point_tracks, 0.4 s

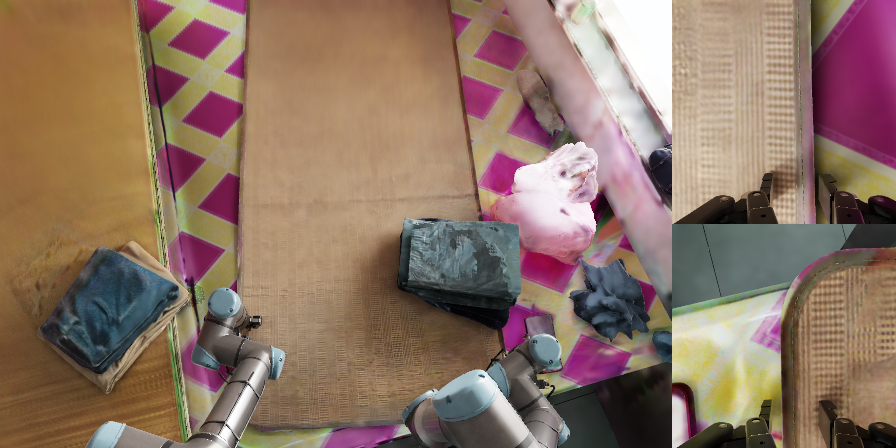R 500 418 1584, -2 38 93, -100 3 -3, 41. L -282 307 1611, -2 37 93, -100 2 -3, 41. Camera 1632, 3 -37 -93
0: (520.2, 360.6, 1.473)
1: (516.8, 366.1, 1.585)
2: (496.1, 366.8, 1.583)
10: (235.4, 318.6, 1.500)
11: (231.3, 327.3, 1.610)
12: (251.8, 326.7, 1.612)

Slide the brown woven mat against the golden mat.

0: (520.1, 360.7, 1.473)
1: (510.0, 366.4, 1.585)
2: (502.7, 366.6, 1.584)
10: (235.0, 318.4, 1.496)
11: (237.6, 327.1, 1.607)
12: (244.8, 326.9, 1.607)
